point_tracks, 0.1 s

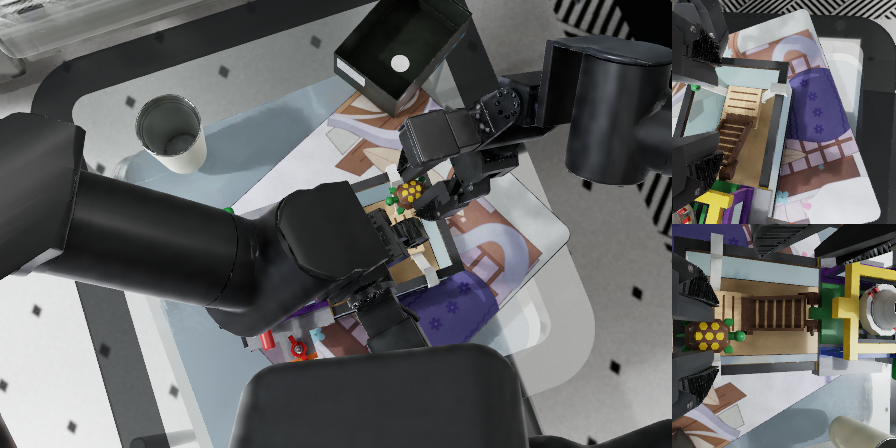R 99 -43 1035, -43 34 83, -34 -92 20, 25. L 54 35 966, 22 6 97, -86 49 16, 41. Camera 1174, 0 -21 -98
0: (470.6, 149.5, 0.935)
1: (422.2, 206.4, 1.031)
2: (409.1, 172.9, 1.040)
10: (363.9, 251.2, 0.849)
11: (359.9, 266.6, 0.971)
12: (406.1, 241.0, 0.961)

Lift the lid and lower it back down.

0: (470.6, 149.7, 0.935)
1: (418.4, 197.0, 1.033)
2: (412.7, 182.3, 1.037)
10: (358.8, 246.9, 0.849)
11: (350.5, 260.2, 0.971)
12: (400.6, 242.4, 0.961)
